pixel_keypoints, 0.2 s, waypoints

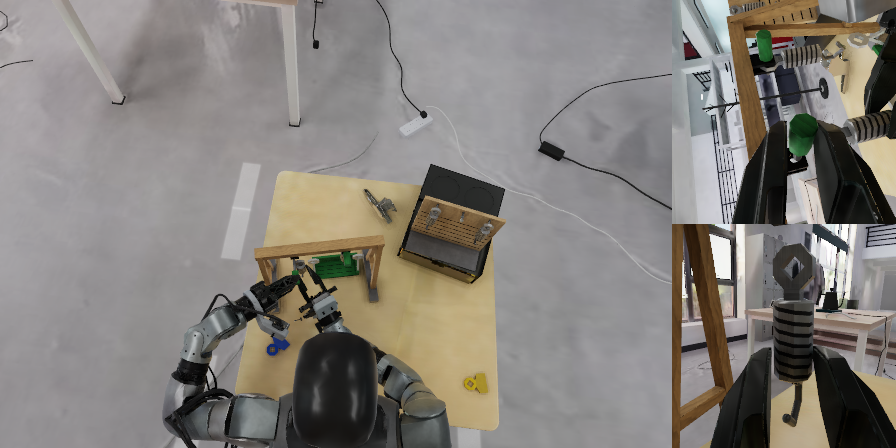R -76 111 988, -49 -87 5, 85 -47 23, 21. L -86 117 896, 78 -43 45, -28 41 87, 14. Camera 1073, 2 -42 -91

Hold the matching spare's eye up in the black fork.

R488636493459571495466565490 L410627500459586493460582507
